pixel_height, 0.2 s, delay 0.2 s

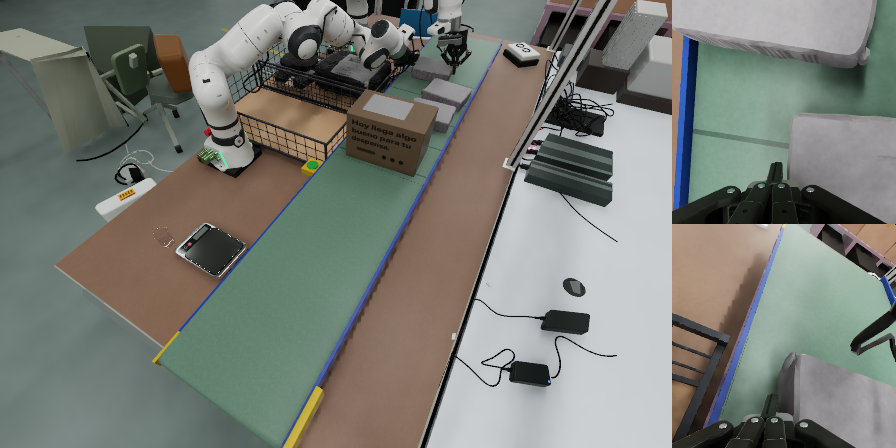R 354 710 1475, 60 60 52, 79 -52 -32, 0. L 522 699 1379, 13 98 -17, -91 19 38, 0. Camera 872, -1 80 60, 100 1 0

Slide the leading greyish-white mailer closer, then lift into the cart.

R415060183500501499500 L454067192501500501499
